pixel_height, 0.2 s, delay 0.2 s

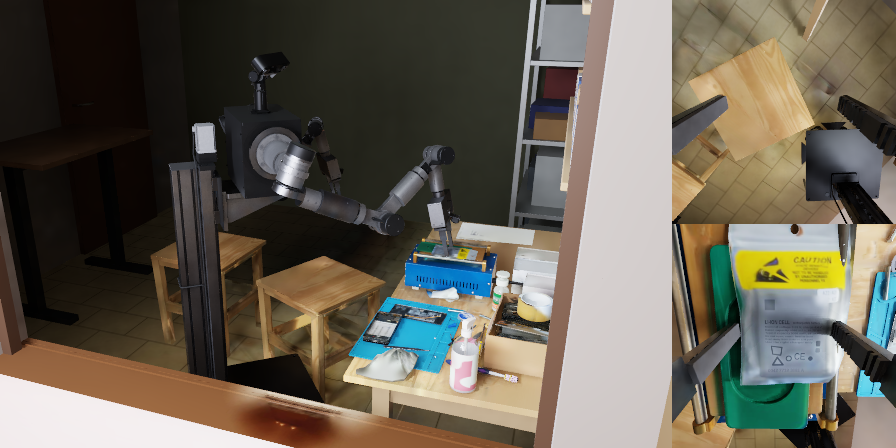R 359 765 1873, 22 97 -8, -33 -1 -94, 78. L 3 775 2465, 25 97 6, 30 -1 -95, 92. Base. Head -45 48. Camera 899, 0 34 94, 100 0 0

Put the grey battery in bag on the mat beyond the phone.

R447241158500498500484 L337195124500500500500 B500500500
